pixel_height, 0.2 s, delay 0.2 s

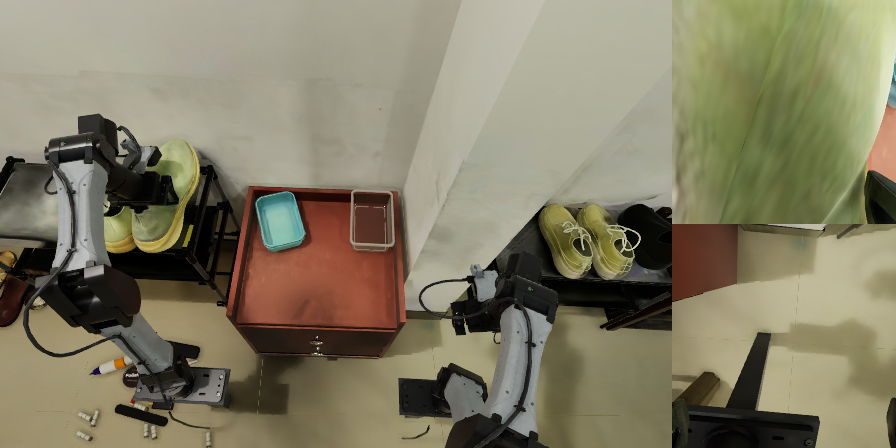R 334 829 236, -1 99 13, 100 0 7, 97. L -393 725 481, 17 95 26, 99 -15 -7, 82. Camera 1345, 2 86 50, 100 -2 0

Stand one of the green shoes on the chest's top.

R475311529514494501501 L155196636507499501461
